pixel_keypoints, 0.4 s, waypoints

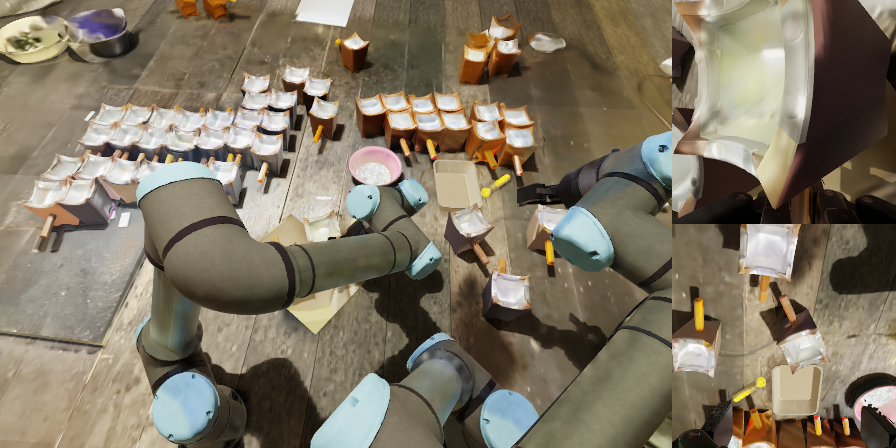R 411 -42 763, 0 11 99, -100 -5 1, 88. L -14 99 1042, -60 54 59, 77 19 61, 14. Camera 1009, 1 -55 -83

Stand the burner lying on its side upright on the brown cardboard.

L522518510496556499490554506
